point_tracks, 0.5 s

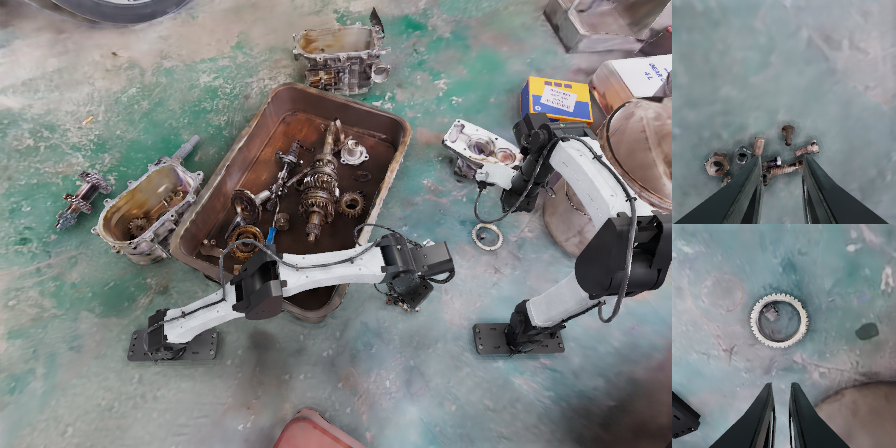R 405 -39 897, 0 47 88, 44 -79 42, 13. L 178 162 905, 29 41 87, 64 59 -49, 28. Camera 928, 0 -47 -88
0: (530.7, 177.9, 0.791)
1: (506.1, 212.7, 0.890)
2: (509.6, 202.0, 0.904)
10: (404.4, 277.8, 0.801)
11: (418.6, 299.0, 0.893)
12: (403.7, 285.4, 0.917)

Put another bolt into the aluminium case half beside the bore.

0: (531.0, 179.3, 0.790)
1: (506.5, 213.7, 0.890)
2: (509.9, 203.4, 0.903)
10: (405.5, 280.5, 0.801)
11: (419.7, 301.1, 0.894)
12: (404.8, 287.5, 0.917)
